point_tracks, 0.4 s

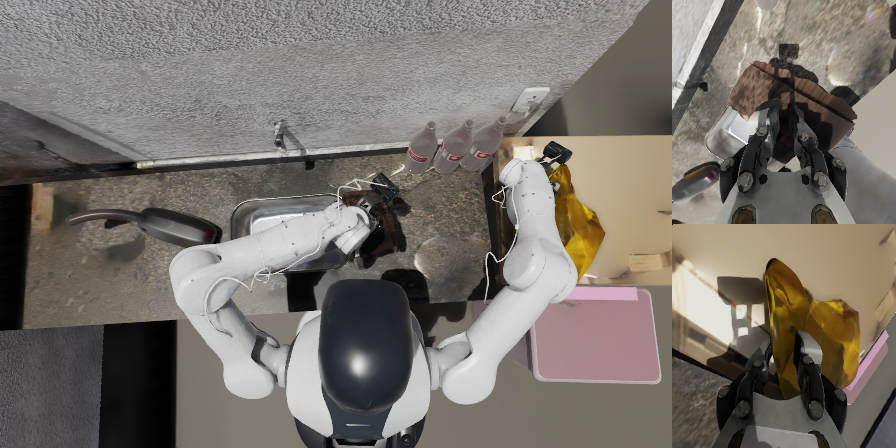R 647 -112 1236, 65 0 76, 61 59 -52, 29. L 100 -22 1111, 35 -13 93, 70 69 -17, 9. Camera 1357, -6 -19 -98
0: (535.9, 184.6, 1.145)
1: (539.4, 183.3, 1.249)
2: (553.5, 192.0, 1.223)
10: (359.6, 221.3, 0.999)
11: (376.1, 219.7, 1.108)
12: (368.5, 212.5, 1.113)

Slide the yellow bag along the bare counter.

0: (531.9, 188.4, 1.142)
1: (539.2, 188.0, 1.240)
2: (545.2, 191.3, 1.229)
10: (349.6, 221.7, 1.000)
11: (364.9, 218.6, 1.111)
12: (359.5, 214.0, 1.114)
